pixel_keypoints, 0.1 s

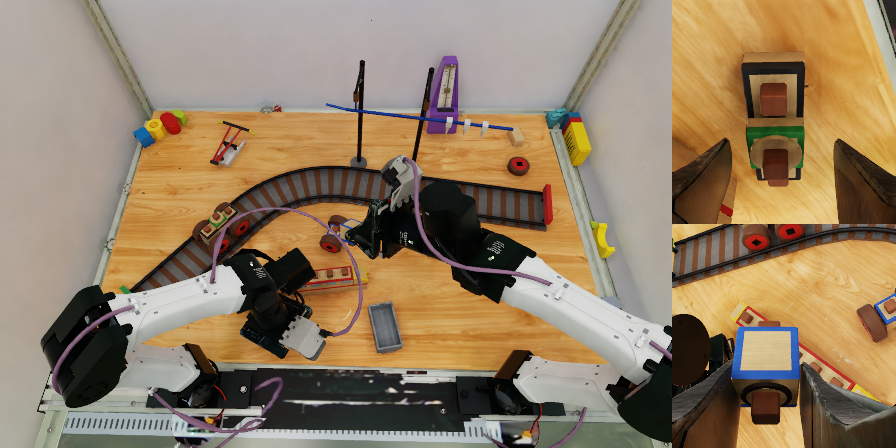R 36 11 797, -77 -29 57, 64 -37 67, 31. L -132 212 938, 16 58 80, -51 74 -44, 56. Camera 953, -2 -51 -86

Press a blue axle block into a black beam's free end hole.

R580543500513516505527503495 L419617512426678511446631511
